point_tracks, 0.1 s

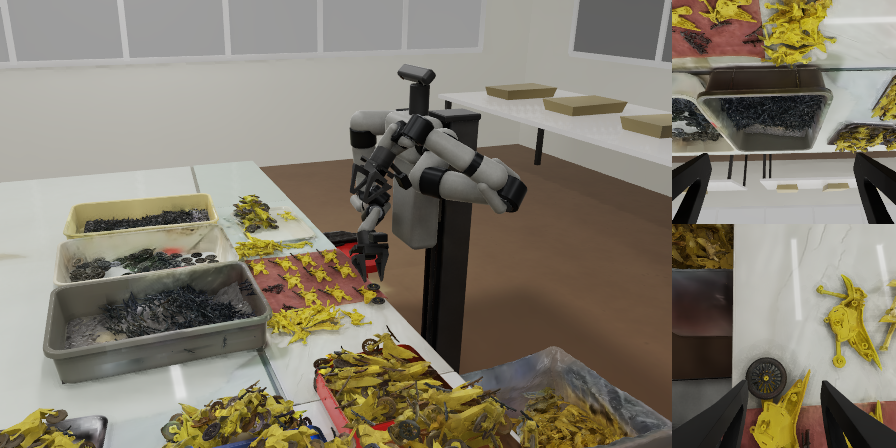R 105 151 1768, 13 94 -33, -96 3 -29, 46. L 63 -78 1639, -52 85 10, 33 31 -89, 89. Camera 825, 0 -94 -34
0: (366.9, 237.5, 1.807)
1: (384.1, 277.0, 1.777)
2: (362.0, 278.3, 1.758)
10: (384.6, 154.8, 1.628)
11: (368.1, 199.8, 1.590)
12: (352.8, 188.8, 1.688)

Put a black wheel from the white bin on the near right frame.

0: (362.2, 232.2, 1.804)
1: (379.2, 271.5, 1.773)
2: (357.1, 272.6, 1.754)
